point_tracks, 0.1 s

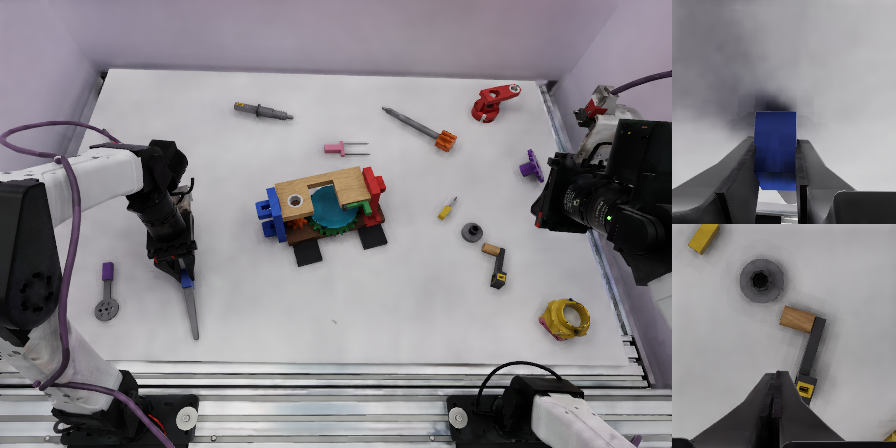R 306 -28 574, 2 -30 95, 100 8 1, 0. L -281 92 712, 1 61 79, 97 -21 15, 16. Camera 704, 3 -46 -89
0: (587.6, 230.8, 0.460)
1: (532.3, 204.7, 0.574)
2: (545.5, 205.7, 0.574)
10: (162.0, 235.4, 0.617)
11: (195.5, 270.9, 0.715)
12: (175.9, 275.3, 0.709)

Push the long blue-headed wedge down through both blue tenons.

0: (587.7, 230.9, 0.459)
1: (532.3, 204.7, 0.574)
2: (545.5, 205.7, 0.574)
10: (155.0, 227.7, 0.591)
11: (186.3, 266.7, 0.688)
12: (174.9, 269.2, 0.685)
